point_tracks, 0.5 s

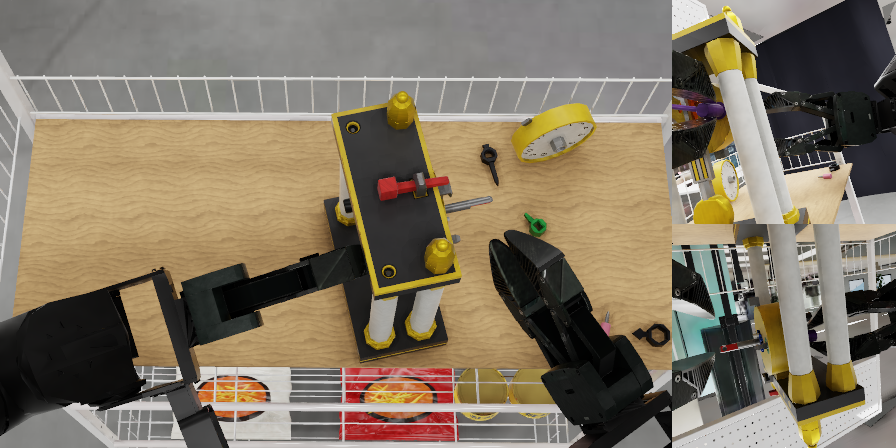R 152 19 938, -53 -85 8, 23 -23 -94, 32. L 39 27 910, 95 -30 7, -5 7 100, 13. Camera 1025, 0 -35 -94
0: (582.6, 362.1, 0.928)
1: (497.2, 251.4, 0.963)
2: (519.9, 238.7, 0.914)
10: (246.7, 298.7, 0.902)
11: (379.7, 256.9, 0.926)
12: (383.3, 255.4, 0.894)

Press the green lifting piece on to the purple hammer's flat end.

0: (564.1, 378.7, 0.929)
1: (496.7, 259.9, 0.974)
2: (532.6, 241.2, 0.931)
10: (246.7, 298.9, 0.902)
11: (380.4, 256.8, 0.920)
12: (382.6, 255.8, 0.900)
